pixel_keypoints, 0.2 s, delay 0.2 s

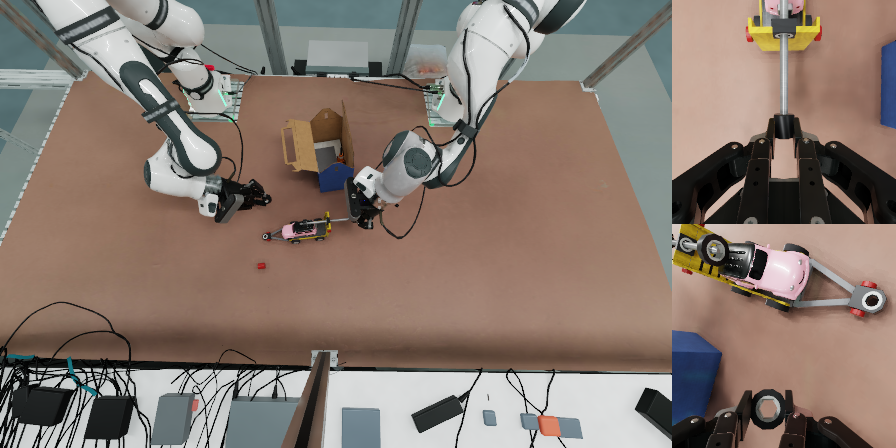R -252 -85 926, 65 13 75, -66 59 47, 31. L 68 -21 883, -33 32 89, -11 -95 30, 20. Camera 932, 1 -32 -95

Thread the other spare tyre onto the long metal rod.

R403466500436475500434476488 L536470500519487496521495503
